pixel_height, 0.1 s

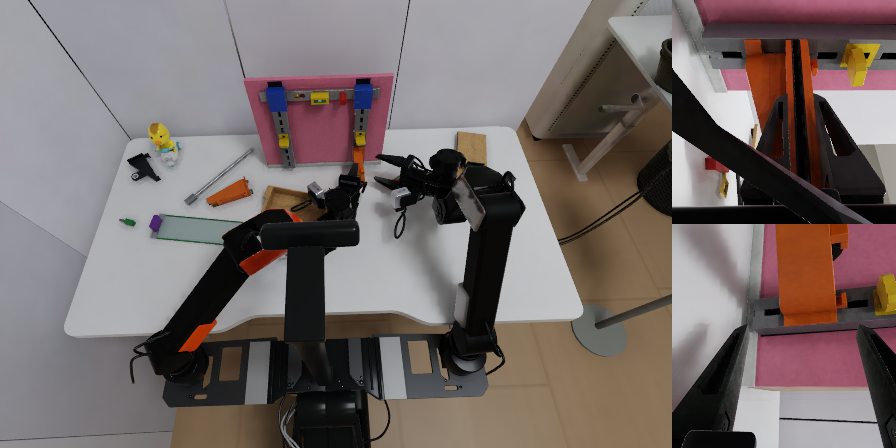R 104 728 580, -87 12 48, 0 -97 25, 67. L 41 717 572, 22 0 98, -1 -100 0, 16. Camera 806, -1 87 49, 100 1 0

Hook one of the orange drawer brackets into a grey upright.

R378168079500500500501 L355168089500500500488
